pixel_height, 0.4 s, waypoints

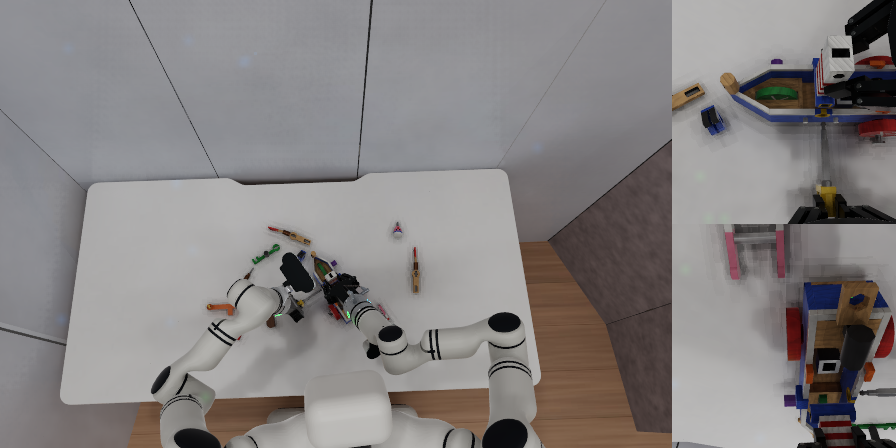R -8 1260 309, -39 71 59, -83 1 -56, 25. L -100 1304 256, 20 97 15, 57 1 -82, 12. Camera 1350, 0 94 34, 100 0 0

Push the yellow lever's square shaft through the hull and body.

R333282083499500500484 L297306046500500500488
